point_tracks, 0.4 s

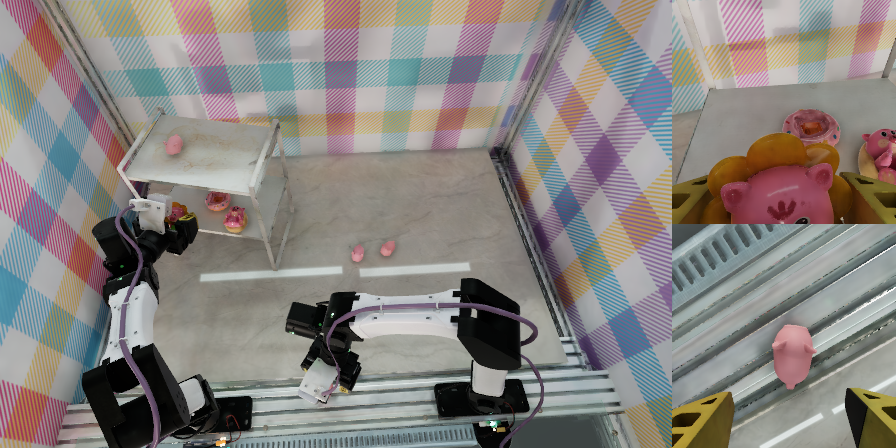R -16 333 863, -13 78 61, -90 -35 26, 60. L -353 -21 904, 24 -61 75, 97 22 -14, 55. Camera 977, 0 -56 -83
0: (336.0, 345.3, 0.791)
1: (345.4, 387.3, 0.853)
2: (312.2, 370.7, 0.874)
10: (147.1, 249.5, 0.814)
11: (194.3, 218.0, 0.899)
12: (164.0, 210.9, 0.909)

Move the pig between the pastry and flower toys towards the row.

0: (336.0, 345.3, 0.791)
1: (345.5, 387.5, 0.853)
2: (311.9, 370.6, 0.874)
10: (158.7, 243.5, 0.863)
11: (202.0, 215.0, 0.948)
12: (178.1, 208.8, 0.959)
